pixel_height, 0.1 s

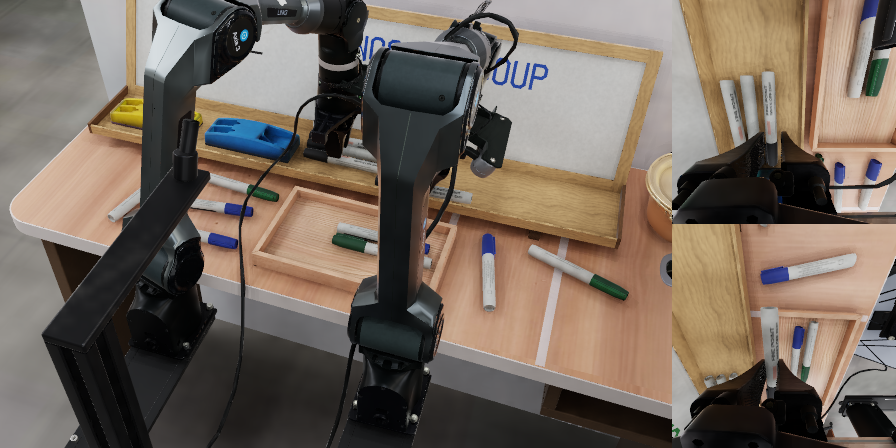R 122 668 798, -16 99 6, -32 1 -95, 16. L 3 694 927, 0 100 0, -33 0 -94, 22. Camera 765, 0 68 73, 100 0 0

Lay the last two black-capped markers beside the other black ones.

R401176093499501501484 L316147085500500500499
